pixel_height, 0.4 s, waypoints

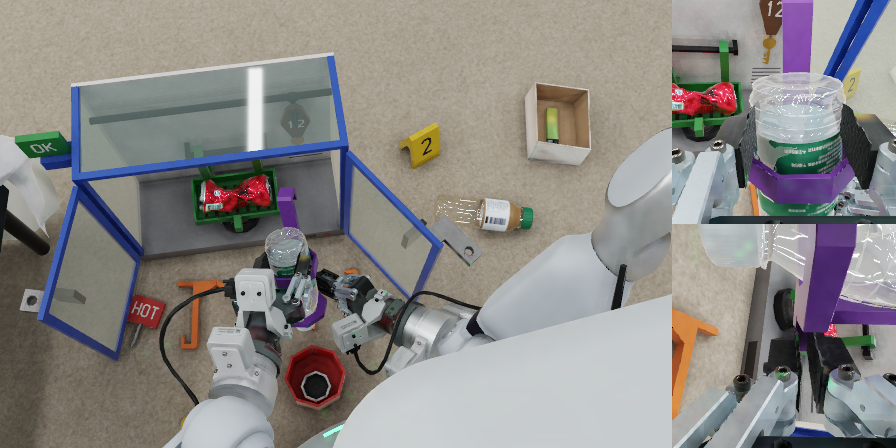R -39 1030 297, -78 39 49, -14 -87 47, 8. L -69 897 296, 16 42 89, 98 -20 -8, 48. Camera 1172, 0 94 35, 100 0 0

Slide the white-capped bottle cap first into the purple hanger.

R311277142500500500492 L286252272498500501536
